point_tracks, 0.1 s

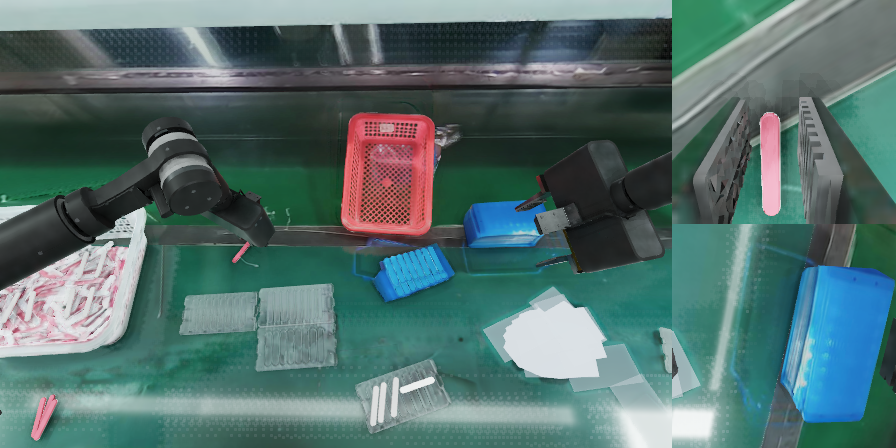R 297 14 562, -24 32 92, -21 -94 28, 80. L -159 21 693, 11 41 90, 85 43 -30, 18. Camera 619, -4 -53 -84
0: (610.0, 203.4, 0.452)
1: (549.7, 266.4, 0.549)
2: (525.5, 202.4, 0.576)
10: (223.7, 205.2, 0.585)
11: (257.0, 240.1, 0.687)
12: (240.6, 230.9, 0.699)

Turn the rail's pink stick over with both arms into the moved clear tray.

0: (604.4, 210.2, 0.456)
1: (545.7, 273.3, 0.550)
2: (521.0, 209.6, 0.579)
10: (223.8, 207.1, 0.588)
11: (257.0, 241.6, 0.691)
12: (240.4, 232.2, 0.703)
